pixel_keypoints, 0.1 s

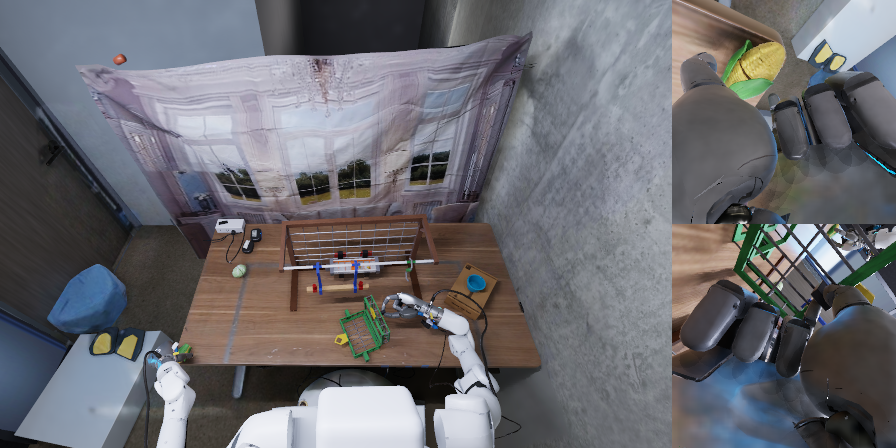R 189 345 1265, -87 49 3, 38 72 -58, 8, tips -44 -157 227, -45 -173 228, -17 -147 130, 6 -146 128, 25 -145 122. L -618 521 1295, 3 64 77, -93 -26 25, 71, tips -89 126 219, -90 210 219, -37 148 124, -17 150 124, 3 154 118. Camera 1346, -3 -63 -77

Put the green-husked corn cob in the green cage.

R574609500547628497548634503t500500500i500500500r500500500 L335679504340689503356700505t500500500i500500500r500500500
